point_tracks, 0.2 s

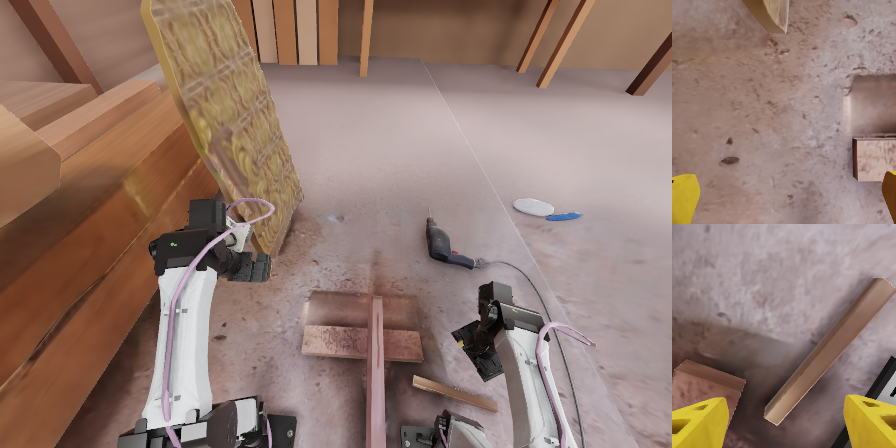R 339 330 644, 13 65 75, 36 67 -65, 60. L -225 107 619, 0 28 96, 100 4 -1, 94. Camera 842, 1 -69 -72
0: (486.9, 341.1, 0.555)
1: (461.2, 340.8, 0.670)
2: (483.6, 373.0, 0.619)
10: (220.5, 261.4, 0.504)
11: (265.7, 269.7, 0.619)
12: (218.2, 267.5, 0.620)

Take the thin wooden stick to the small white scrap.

0: (487.8, 353.5, 0.561)
1: (464.4, 353.2, 0.673)
2: (478.6, 385.6, 0.623)
